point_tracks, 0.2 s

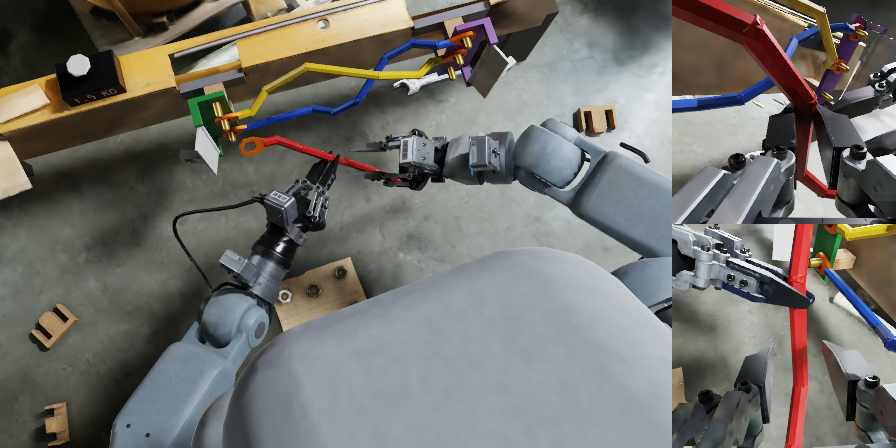R 32 -100 968, -88 -3 47, 4 -100 1, 34. L -6 -104 953, 50 -84 19, 81 38 -44, 13. Camera 1206, 0 -17 -98
0: (427.3, 160.2, 0.912)
1: (355.3, 178.5, 0.968)
2: (356.6, 145.2, 0.969)
10: (293.3, 222.5, 0.931)
11: (340.9, 162.0, 0.946)
12: (324.1, 155.0, 0.961)

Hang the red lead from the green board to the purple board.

0: (420.0, 160.3, 0.918)
1: (348.9, 178.0, 0.974)
2: (350.4, 144.8, 0.975)
10: (293.2, 222.6, 0.931)
11: (337.5, 160.7, 0.949)
12: (327.3, 156.5, 0.958)
